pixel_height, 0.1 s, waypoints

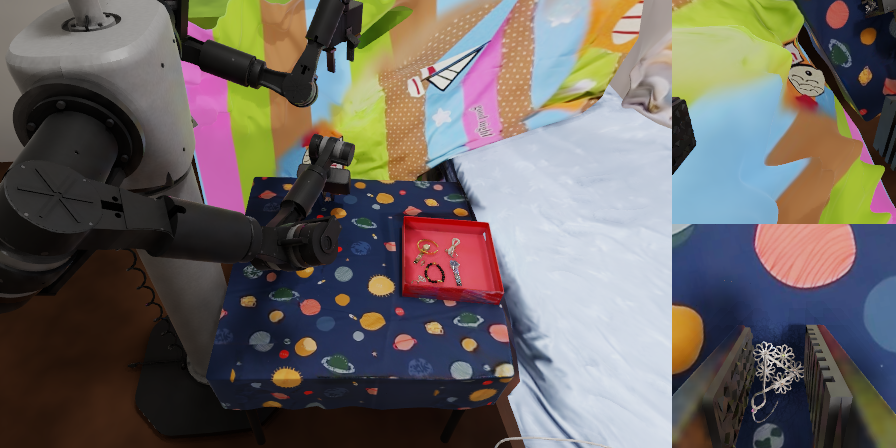R -20 841 984, 10 91 41, 98 0 -22, 21. L 15 507 1169, 0 100 2, -61 2 -79, 80. Camera 866, 0 70 71, 100 0 0

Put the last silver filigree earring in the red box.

R334188064499500499494 L341062359
